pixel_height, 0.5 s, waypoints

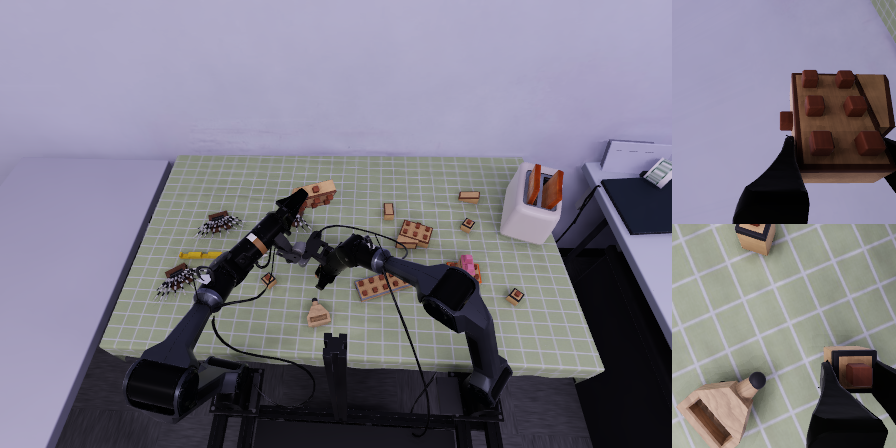R -59 950 497, -35 91 23, 44 -5 90, 31. L -99 668 531, 63 -8 77, -27 91 32, 63. Camera 1016, -2 82 57, 100 2 0

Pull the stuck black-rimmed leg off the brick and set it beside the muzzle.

R325274042492503497469 L299200355501500498459
